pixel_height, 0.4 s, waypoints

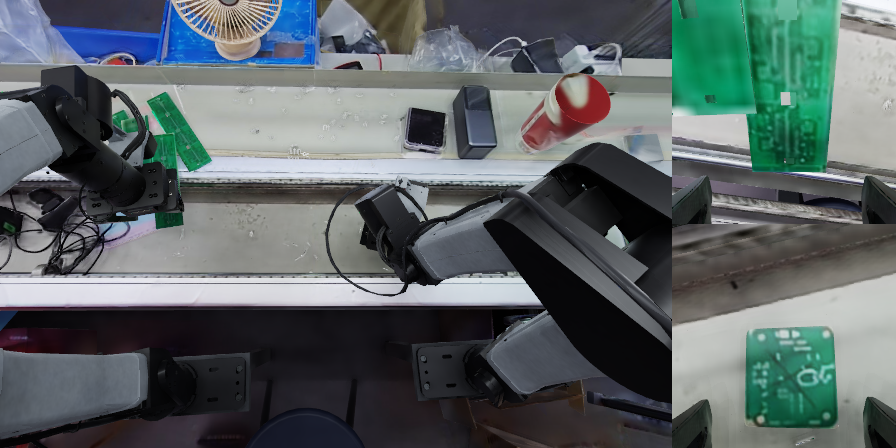R 133 637 197, 9 88 48, 98 2 -21, 75. L -277 526 190, 1 100 1, 98 -1 20, 72. Camera 684, 3 95 30, 100 -3 0

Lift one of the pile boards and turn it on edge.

R392229023509499497500 L162211138502500500499
